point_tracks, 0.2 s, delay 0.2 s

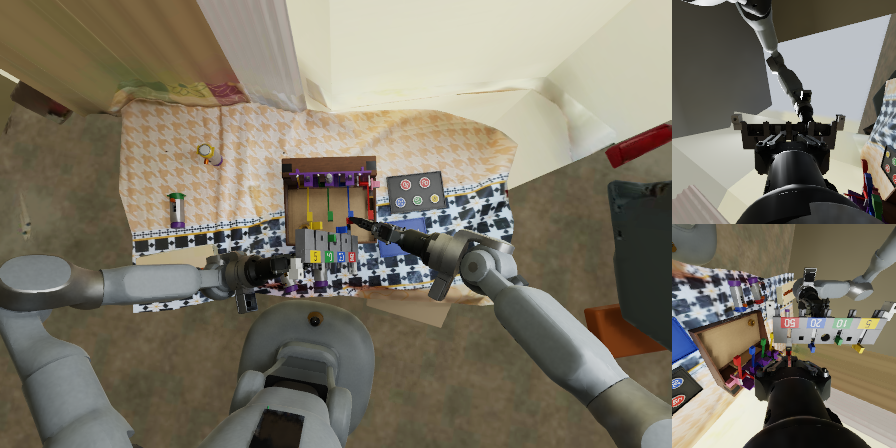R 40 -9 825, -83 -32 46, -46 -7 -89, 7. L -19 65 761, 87 -22 -44, 47 8 88, 13. Camera 1082, 0 -11 -99
0: (403.5, 238.5, 0.771)
1: (356.5, 220.5, 0.837)
2: (351.4, 219.6, 0.813)
10: (279.5, 266.1, 0.814)
11: (330.8, 256.0, 0.776)
12: (322.8, 255.9, 0.746)

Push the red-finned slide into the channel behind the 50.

0: (403.8, 246.1, 0.769)
1: (355.9, 227.6, 0.833)
2: (352.2, 227.0, 0.815)
10: (279.5, 266.3, 0.814)
11: (329.3, 256.2, 0.770)
12: (324.5, 256.1, 0.752)
